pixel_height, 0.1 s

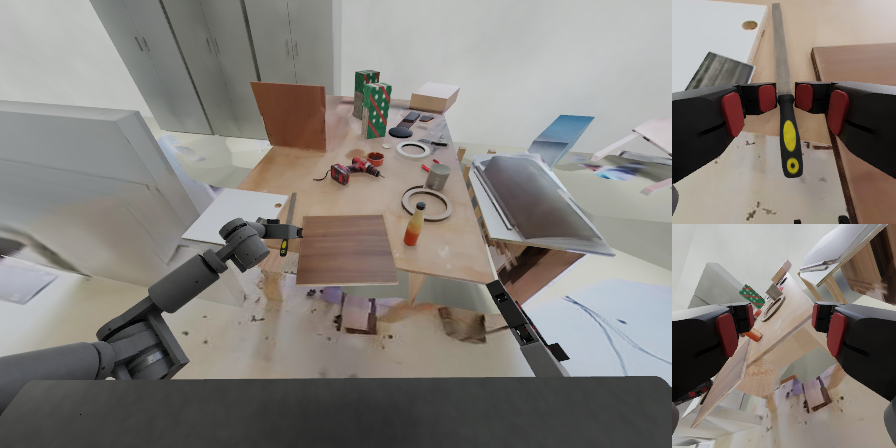R 500 647 329, 8 18 98, 69 70 -18, 106. L -221 721 667, 6 75 66, 100 0 -9, 5. Base. Head 0 46. Camera 737, -1 71 71, 100 1 0

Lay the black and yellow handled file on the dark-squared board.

R505297090 L286233016500500500495 B500500500
